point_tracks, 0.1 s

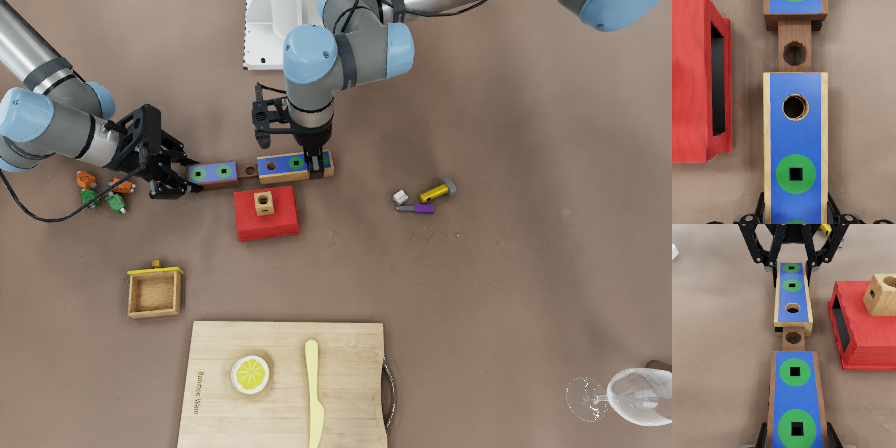R -275 -93 883, 61 22 77, 15 91 -38, 49. L -48 -121 907, -3 39 92, -15 -91 38, 49. Camera 803, 4 -39 -92
0: (138.9, 156.5, 0.792)
1: (195.7, 161.8, 0.897)
2: (196.8, 192.4, 0.870)
10: (311.4, 129.1, 0.796)
11: (310.2, 149.5, 0.920)
12: (314.7, 178.9, 0.894)

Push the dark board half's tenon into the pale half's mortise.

0: (144.4, 156.0, 0.792)
1: (201.0, 170.1, 0.889)
2: (201.5, 182.6, 0.879)
10: (311.4, 129.1, 0.796)
11: (311.5, 157.9, 0.912)
12: (313.4, 170.1, 0.901)
